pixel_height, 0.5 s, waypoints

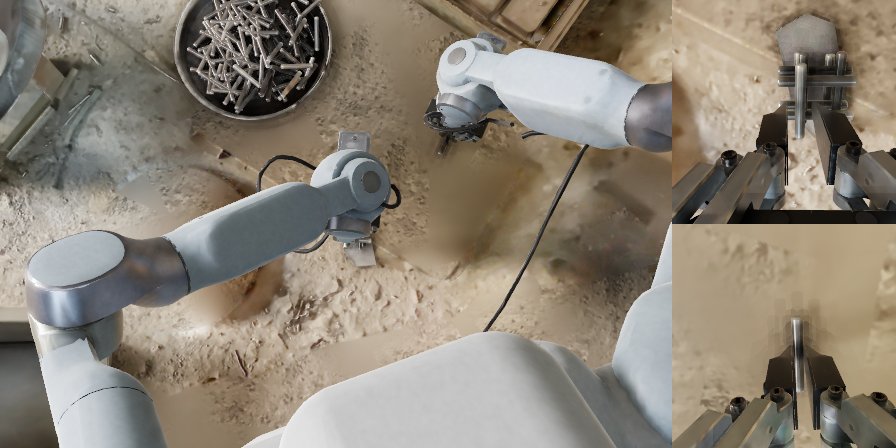R 181 1420 397, 0 100 -1, 90 -1 -44, 7. L 16 1380 240, -1 100 0, 100 1 -8, 16. Camera 1438, 0 98 18, 100 0 0

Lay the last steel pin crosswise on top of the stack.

R418166068501483501493 L322237106500500499540
